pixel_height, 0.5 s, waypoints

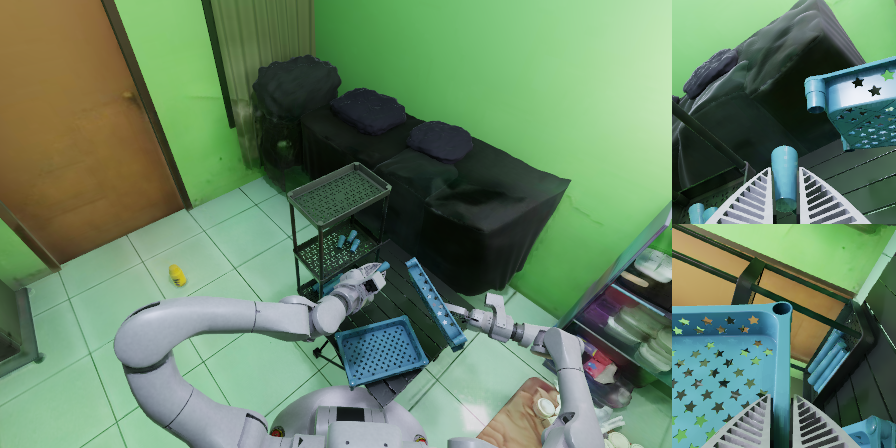R 355 1007 605, -90 9 42, 23 93 29, 13. L 150 835 619, 52 42 74, 52 54 -67, 17. Camera 1187, 2 72 70, 100 -2 0

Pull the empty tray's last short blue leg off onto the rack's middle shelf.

R447284176528496436487 L349265322482442526487
